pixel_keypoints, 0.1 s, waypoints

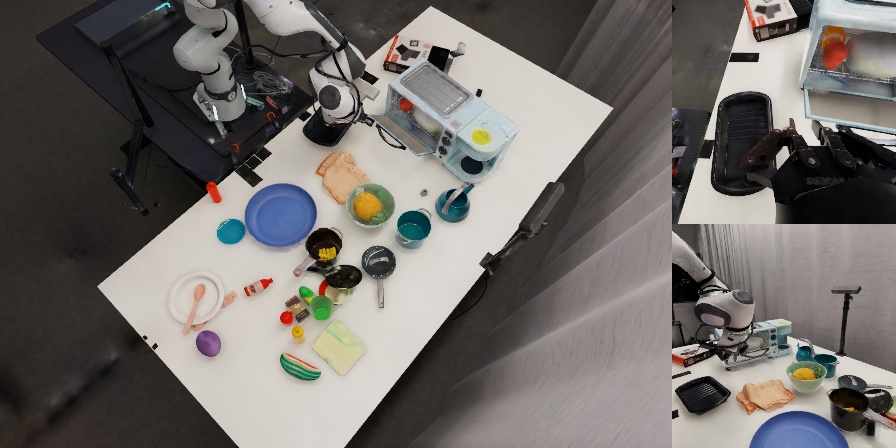R 103 -383 1609, 36 -5 93, 79 54 -27, 35. Camera 1380, 0 -45 -89

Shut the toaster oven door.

R532307488534310490549323488
